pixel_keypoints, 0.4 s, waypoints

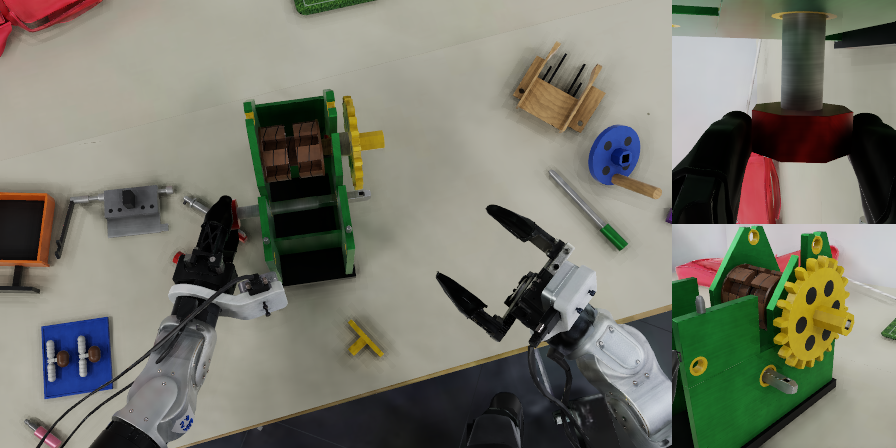R 132 24 688, -79 -62 5, 61 -76 21, 81. L -120 -8 791, 22 -87 45, 2 47 88, 32. Camera 835, 0 -25 -97

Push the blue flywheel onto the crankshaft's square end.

R732649500603598499663475501 L380633501412493483410481519
